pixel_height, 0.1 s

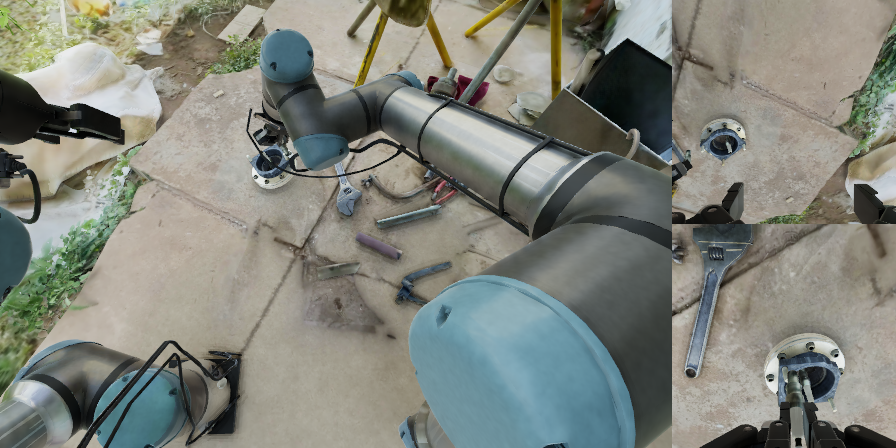R -113 592 486, -17 94 29, -81 3 -59, 14. L -350 373 303, -1 90 44, -100 0 -2, 88. Camera 782, 3 91 41, 100 -3 0

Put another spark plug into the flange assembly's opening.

R257133186505457504486
